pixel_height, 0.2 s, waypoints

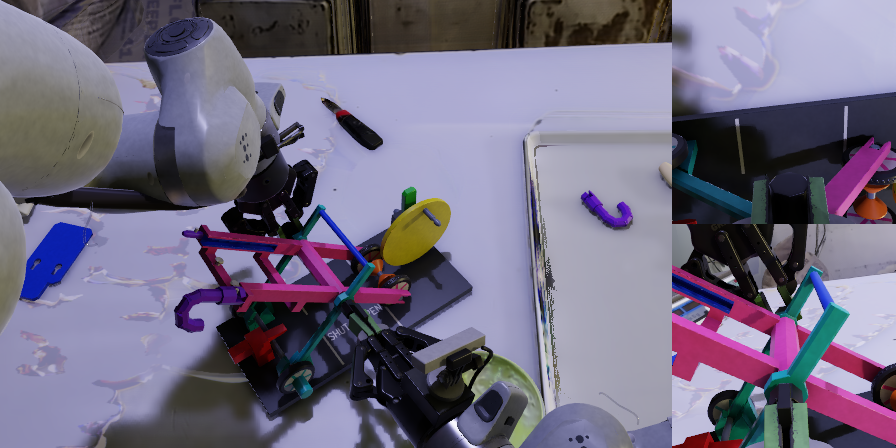R -35 717 420, -53 2 85, 82 25 51, 7. L -130 711 568, 15 98 9, 83 -17 53, 20. Camera 846, -7 78 63, 100 9 0

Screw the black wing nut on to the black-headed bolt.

R362325127472500546493 L288229135505499493480
